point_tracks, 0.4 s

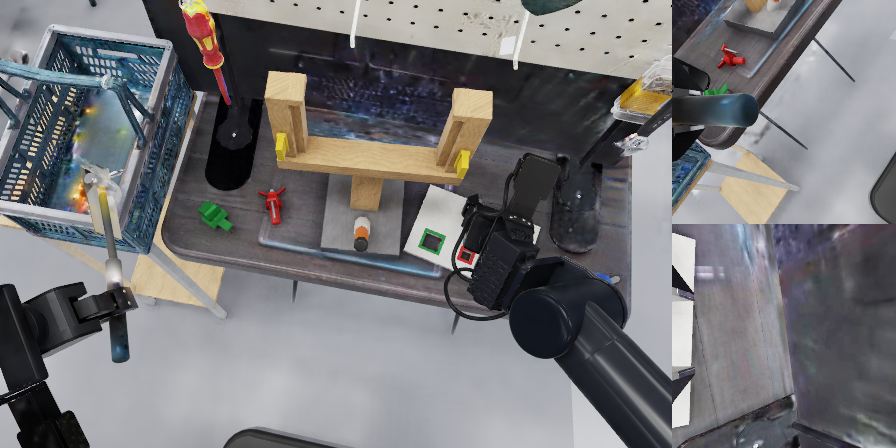R 241 -20 847, 21 -37 90, 94 35 -8, 49. L -255 93 645, 30 -6 95, -86 42 30, 19. Camera 857, 0 -33 -94
0: (497.7, 242.1, 0.738)
1: (471.9, 202.9, 0.850)
2: (515.2, 218.5, 0.844)
10: (32.2, 328.6, 0.531)
11: (104.6, 310.4, 0.651)
12: (129.4, 297.8, 0.640)

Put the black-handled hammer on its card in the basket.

0: (499.5, 235.1, 0.752)
1: (476.8, 196.6, 0.863)
2: (520.0, 212.7, 0.856)
10: (32.6, 328.0, 0.531)
11: (108.9, 307.7, 0.650)
12: (125.5, 299.4, 0.642)
